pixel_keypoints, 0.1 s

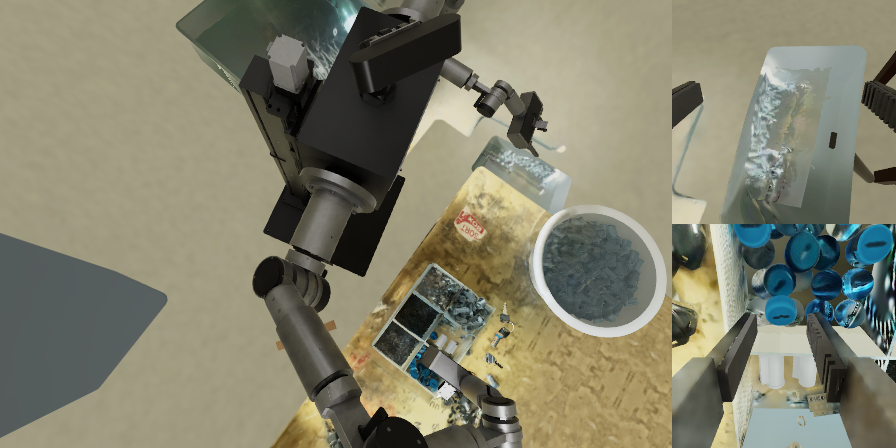R 263 350 868, 0 18 98, -81 -57 11, 29. L 713 -288 1229, 71 39 59, -38 91 -14, 92. Base. Head -40 52. Camera 972, 0 -18 -98

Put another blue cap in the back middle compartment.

R620727517614719514595699515 L689349500 B500500500 E500500
